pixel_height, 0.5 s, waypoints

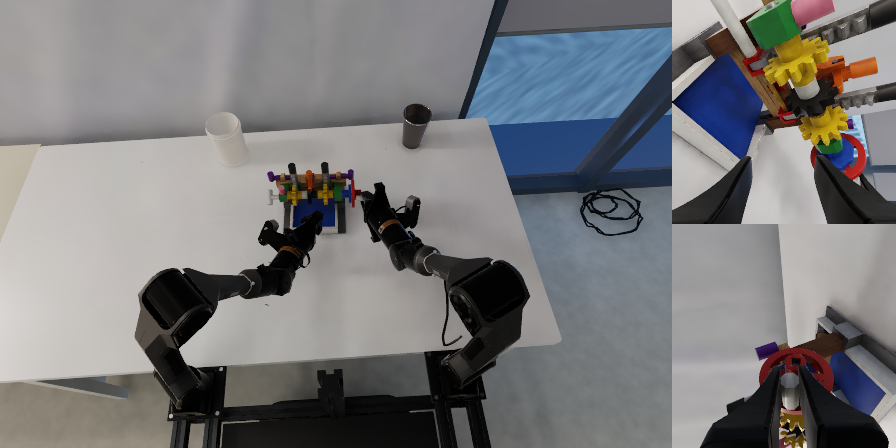R 56 825 536, -34 36 87, -2 92 -39, 13. L -79 859 486, 33 39 86, 44 -87 22, 50. Camera 979, -2 87 49, 100 3 0

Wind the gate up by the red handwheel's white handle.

R367198156492500499498 L314223120500500500501
